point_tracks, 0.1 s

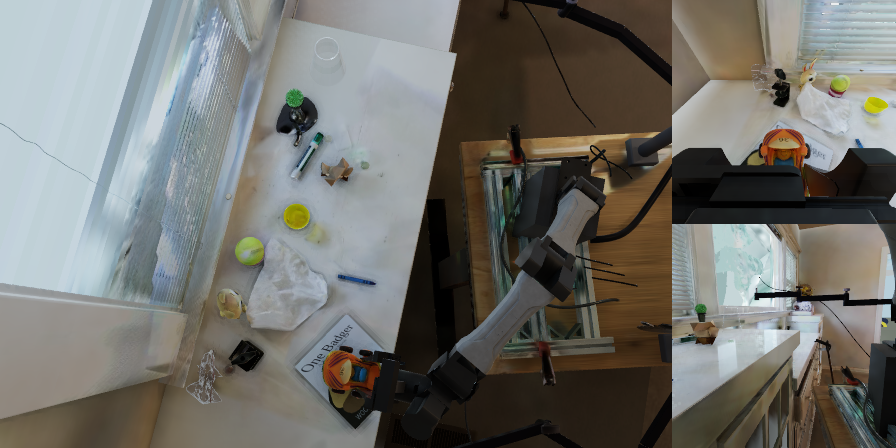R 56 309 1260, -87 -9 49, 19 -97 17, 56. Camera 1380, -1 -17 -99
0: (418.0, 387.8, 1.202)
1: (359.7, 393.8, 1.254)
2: (366.6, 356.5, 1.267)

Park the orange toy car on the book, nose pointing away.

0: (416.6, 387.4, 1.209)
1: (359.1, 389.0, 1.263)
2: (366.0, 357.1, 1.274)
